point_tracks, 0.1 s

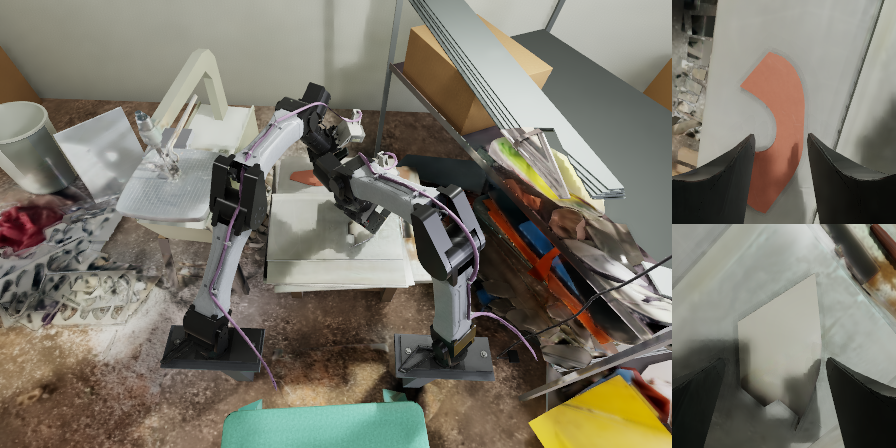R 78 -16 948, 40 11 91, 73 57 -39, 86. L -18 -164 1010, 52 31 80, 23 85 -47, 43. Camera 879, 2 -51 -86
0: (348.7, 211.3, 0.839)
1: (350.4, 206.9, 0.969)
2: (380.6, 229.2, 0.928)
10: (304.9, 145.7, 0.914)
11: (332.2, 174.9, 0.995)
12: (327.3, 157.6, 1.025)

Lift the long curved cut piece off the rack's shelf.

0: (349.5, 204.5, 0.825)
1: (350.8, 198.1, 0.954)
2: (381.4, 222.0, 0.917)
10: (304.9, 145.7, 0.914)
11: (332.3, 175.0, 0.995)
12: (327.3, 157.5, 1.025)
